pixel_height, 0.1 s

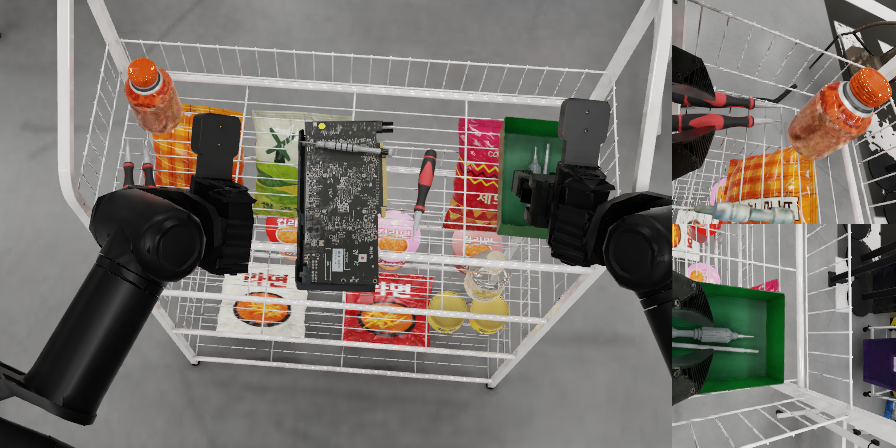R 277 1040 454, 6 82 57, 99 -1 -10, 23. L -245 1046 434, -51 71 49, 85 51 15, 24. Camera 1090, 0 94 35, 100 0 0

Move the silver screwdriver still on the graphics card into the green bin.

R547169076501500500501 L150183074501500499502
